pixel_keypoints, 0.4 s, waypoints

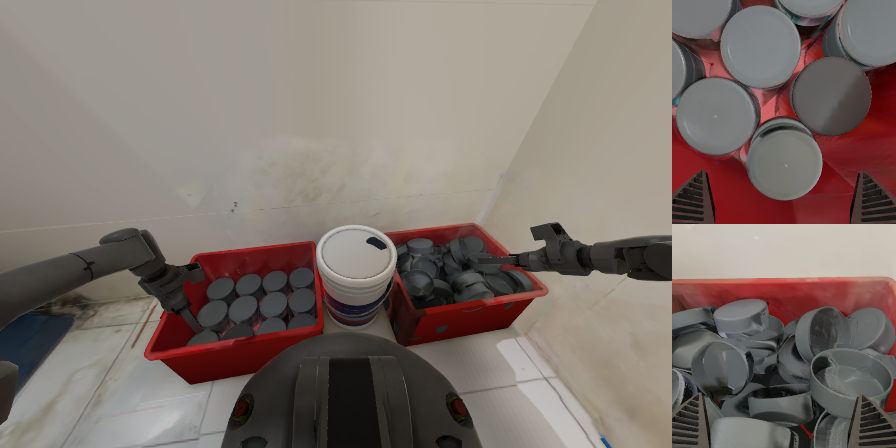R 569 124 734, -16 18 97, 98 -8 18, 119. L -493 323 719, 2 79 61, 69 43 -58, 118. Base. Camera 983, -1 -78 -62

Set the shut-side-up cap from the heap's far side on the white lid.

R695551500641555499676549501 L335567431360624433348582446 B500500500
